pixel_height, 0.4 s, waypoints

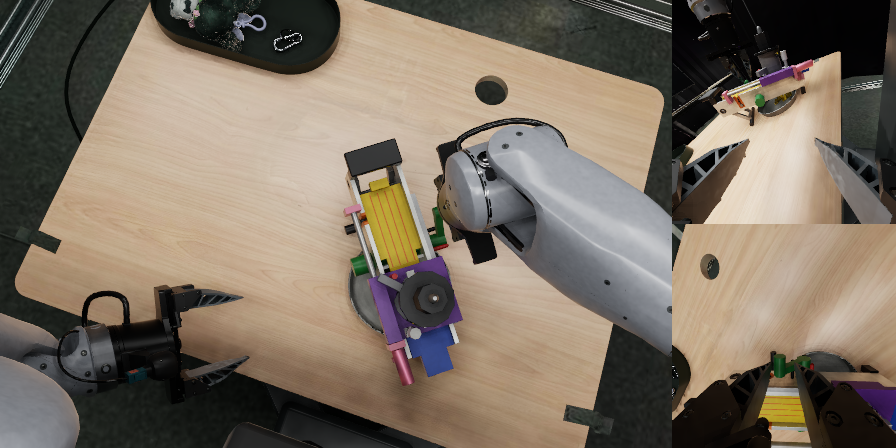R 143 832 265, -5 98 17, 30 18 -94, 25. L -126 874 125, 88 39 28, 8 46 -88, 77. Camera 937, 0 96 29, 100 0 0

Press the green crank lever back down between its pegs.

R457229108500500499499 L237328064500500500501
